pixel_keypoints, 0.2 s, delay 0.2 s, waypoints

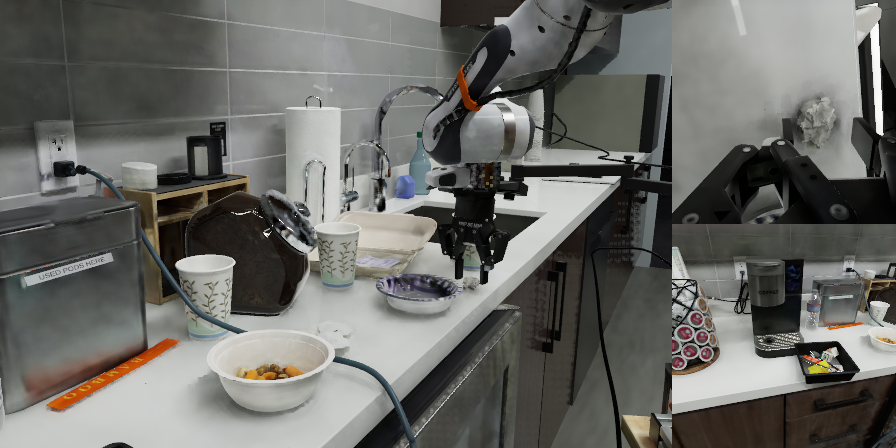R 254 98 1160, 0 98 19, 75 13 -65, 49. Camera 372, 0 -98 -21

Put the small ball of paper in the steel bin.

R636491508616577511651589508
